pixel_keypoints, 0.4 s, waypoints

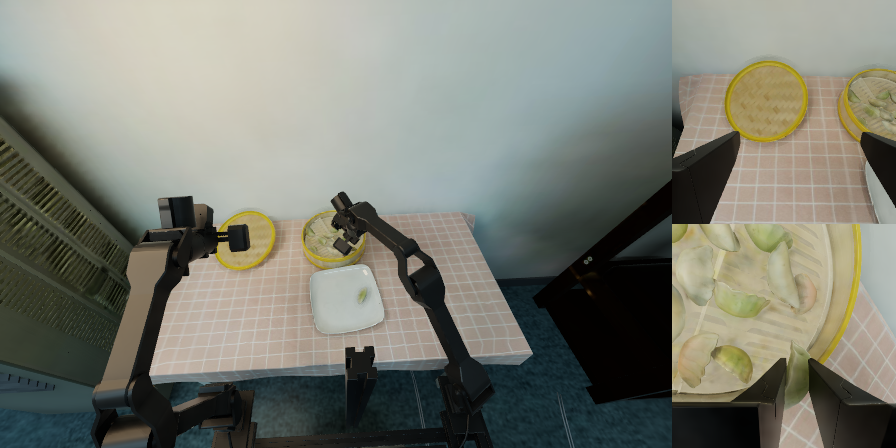R 77 40 973, 10 24 96, 62 -77 13, 11. L -298 30 670, -2 -12 99, 100 -8 1, 85. Camera 855, -3 -67 -74

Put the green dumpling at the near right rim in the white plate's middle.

R515507416516524424519517424 L362531500406515500365520500
